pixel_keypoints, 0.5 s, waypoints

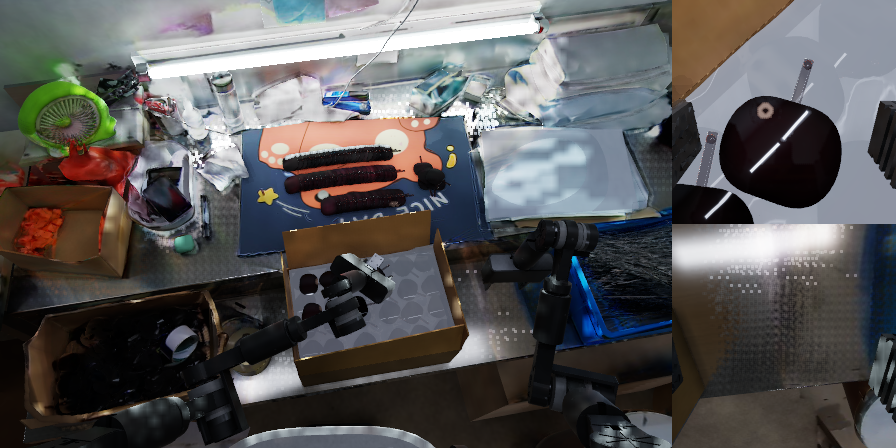R 425 152 1205, 2 47 88, 100 -2 -1, 80. L 104 123 1227, 38 -3 93, 79 53 -30, 73. Camera 1314, -2 -47 -88

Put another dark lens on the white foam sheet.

R682562500647590500686589500 L531508396568538387552492395
